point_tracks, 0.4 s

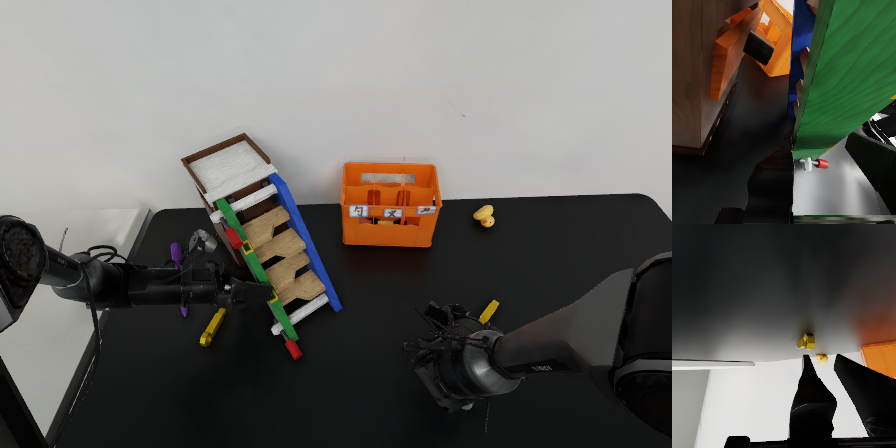R 238 170 605, 51 -1 86, -75 -50 44, 30. L -136 108 628, 89 8 45, 43 17 -89, 67. Camera 628, -4 -65 -76
0: (461.3, 345.4, 0.502)
1: (489.7, 333.2, 0.595)
2: (462.9, 315.0, 0.616)
10: (185.6, 284.9, 0.575)
11: (265.3, 293.8, 0.589)
12: (253.5, 277.9, 0.667)

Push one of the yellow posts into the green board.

0: (456.4, 348.2, 0.502)
1: (488.4, 338.7, 0.591)
2: (461.3, 319.7, 0.615)
10: (164.5, 286.8, 0.558)
11: (246.9, 298.8, 0.579)
12: (234.7, 282.7, 0.655)
